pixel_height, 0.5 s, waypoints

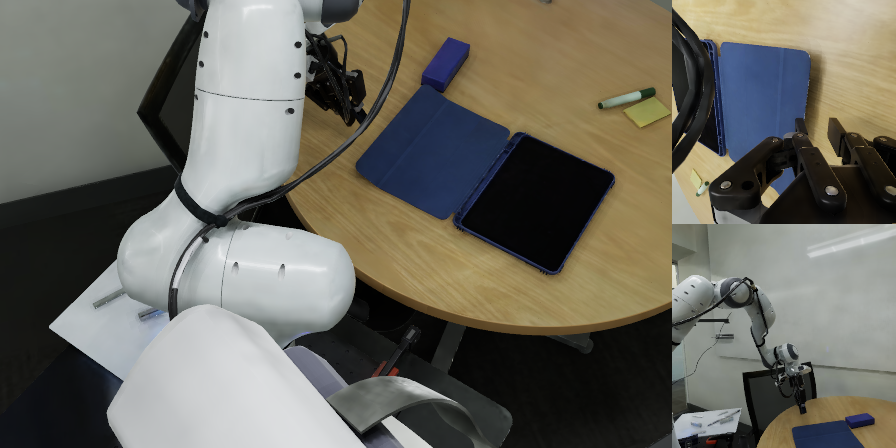R 29 1078 1017, 52 80 -28, -70 59 40, 27. Camera 1120, 0 81 59, 100 0 0

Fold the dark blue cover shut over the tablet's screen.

R368113029497506494499
